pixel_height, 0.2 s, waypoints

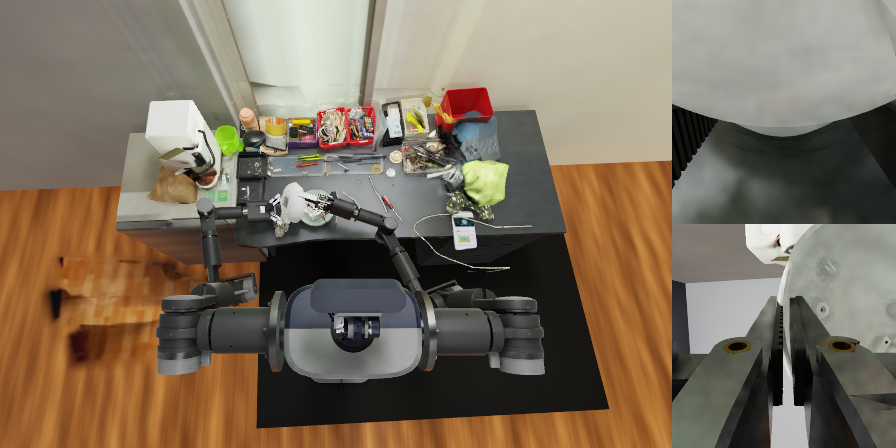R -114 1160 486, -95 -15 27, -17 99 -3, 4. L -148 1299 483, 97 21 13, 13 0 -99, 64. Camera 1355, 1 95 31, 100 -1 0

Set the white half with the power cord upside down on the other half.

R307196181501500495498 L297210057500500500499
